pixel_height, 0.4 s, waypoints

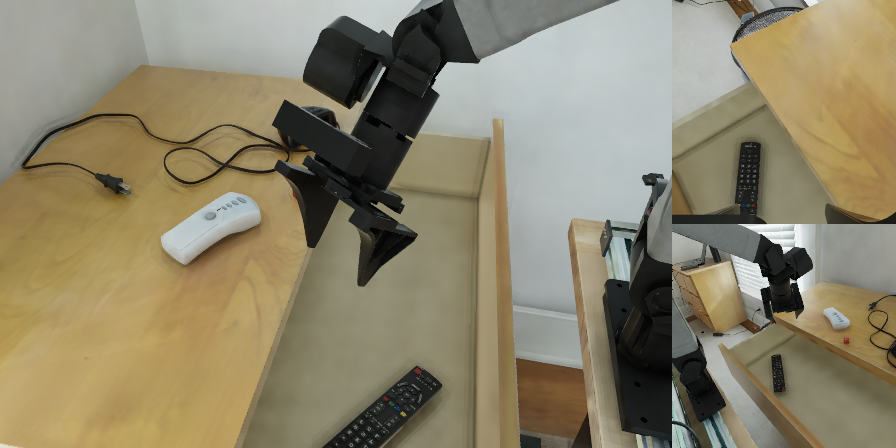R 4 406 443, -48 78 -40, -70 -7 71, 74. Camera 476, 0 63 78, 100 0 0

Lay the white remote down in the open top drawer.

R246194080498496494500
